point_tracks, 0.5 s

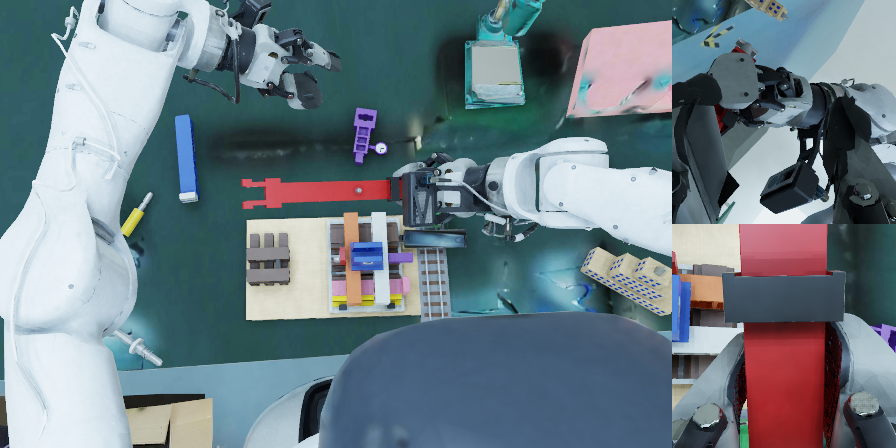R 96 -50 850, -77 -1 64, -3 -100 -5, 28. L -16 -196 786, 85 16 50, 49 -58 -65, 41. Camera 1050, 0 -26 -97
0: (477.9, 187.1, 0.773)
1: (402.1, 206.0, 0.851)
2: (401.4, 172.9, 0.849)
10: (241.3, 50.4, 0.726)
11: (335.5, 60.9, 0.767)
12: (313.8, 94.6, 0.806)

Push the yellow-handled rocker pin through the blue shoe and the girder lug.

0: (464.3, 212.8, 0.769)
1: (404.5, 234.2, 0.864)
2: (403.8, 220.9, 0.867)
10: (242.5, 45.1, 0.721)
11: (336.7, 56.6, 0.763)
12: (314.1, 90.2, 0.803)
